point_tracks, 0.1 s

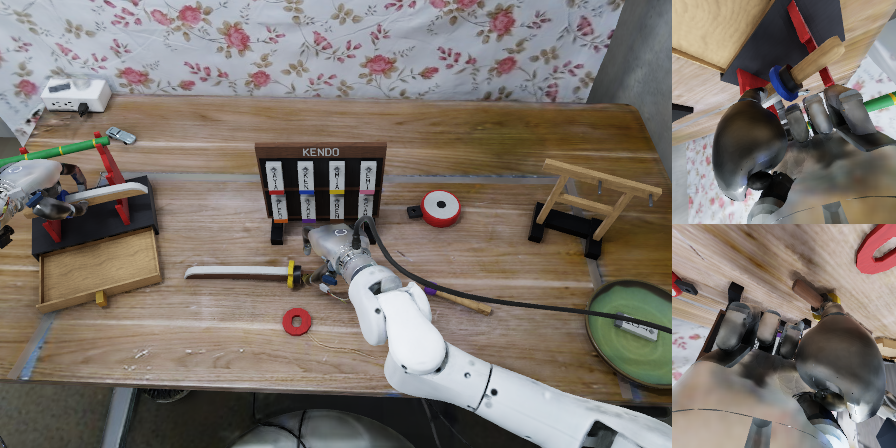R -50 75 942, -54 34 77, -5 90 -44, 38, tips 29 -135 247, 29 -183 246, 29 -143 144, 51 -138 138, 63 -148 117. L -469 -48 957, 21 32 93, -31 -88 37, 11, tips -39 158 226, -39 179 226, -14 157 133, 6 160 130, 24 168 117. Camera 877, 0 -57 -82
0: (344.4, 244.5, 0.849)
1: (309.8, 250.4, 0.954)
2: (307.4, 279.6, 0.929)
3: (0.029, -0.135, 0.247)
4: (0.029, -0.183, 0.246)
5: (0.029, -0.143, 0.144)
6: (0.051, -0.138, 0.138)
7: (0.063, -0.148, 0.117)
10: (36.8, 172.3, 0.846)
11: (83.9, 191.4, 0.963)
12: (86.0, 205.8, 0.951)
13: (-0.039, 0.158, 0.226)
14: (-0.039, 0.179, 0.226)
15: (-0.014, 0.157, 0.133)
16: (0.006, 0.160, 0.130)
17: (0.024, 0.168, 0.117)

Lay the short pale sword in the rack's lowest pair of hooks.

0: (344.4, 244.6, 0.849)
1: (309.7, 250.7, 0.954)
2: (307.3, 279.3, 0.929)
10: (40.6, 177.2, 0.851)
11: (86.9, 197.8, 0.966)
12: (88.3, 207.0, 0.959)
